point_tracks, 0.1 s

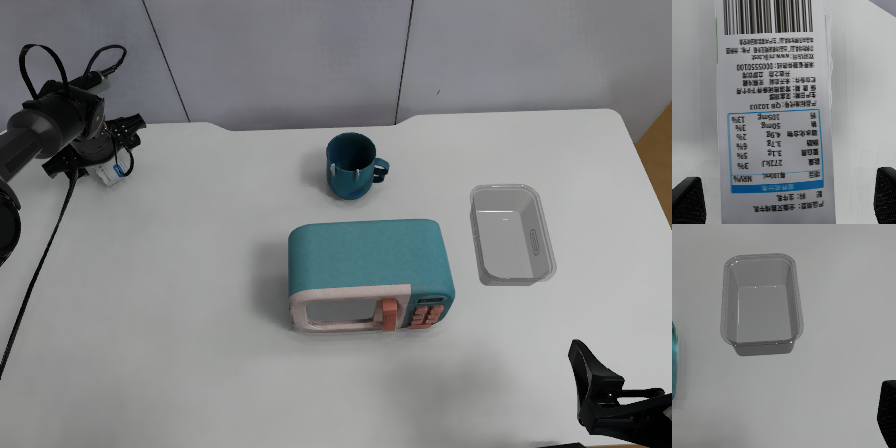R 281 123 450, -2 -44 90, 100 2 3, 100. L -401 -116 835, -26 15 95, 79 -54 30, 73. Camera 720, 0 -49 -87
0: (736.3, 471.1, 0.342)
1: (574.1, 355.0, 0.448)
2: (699.8, 355.9, 0.452)
10: (88.7, 134.3, 0.720)
11: (129.1, 144.0, 0.849)
12: (79.0, 170.5, 0.821)

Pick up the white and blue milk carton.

10: (88.0, 133.8, 0.720)
11: (127.7, 143.6, 0.848)
12: (78.0, 169.6, 0.820)
